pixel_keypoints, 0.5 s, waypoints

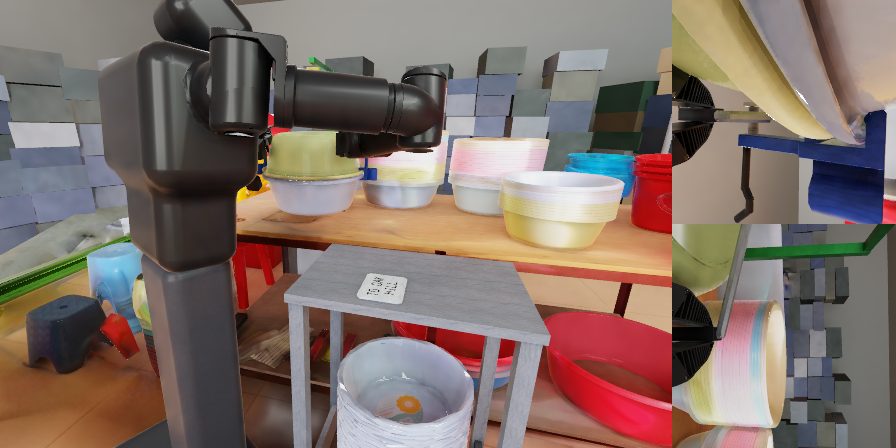R 88 -297 1111, 25 -29 93, 97 8 -24, 12. L -247 -319 1195, 25 -61 75, -96 -9 25, 12. Camera 360, 0 -96 -28

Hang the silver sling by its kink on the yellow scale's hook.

R517371505521369503527369506 L415391499427370498432369501
